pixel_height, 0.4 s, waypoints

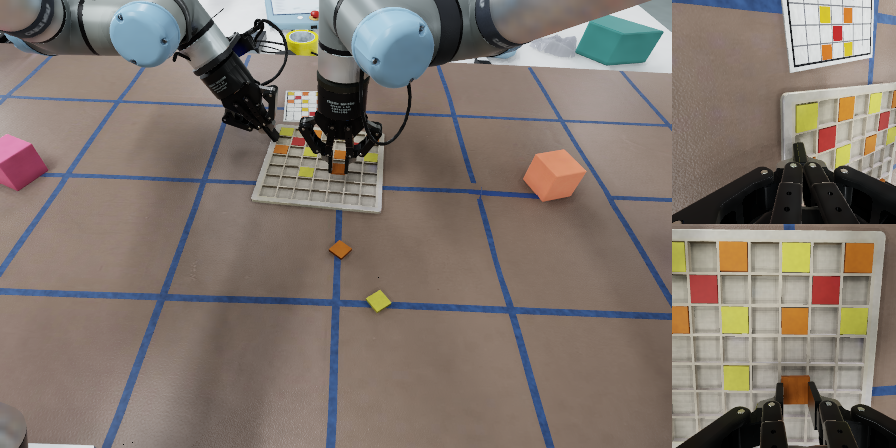R 21 465 554, 0 100 0, 100 0 -8, 25. L -105 479 659, 54 84 -5, 83 -55 -9, 0. Camera 500, 3 75 67, 100 -3 0

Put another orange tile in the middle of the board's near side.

R338167029500503500475 L273136018499500500501
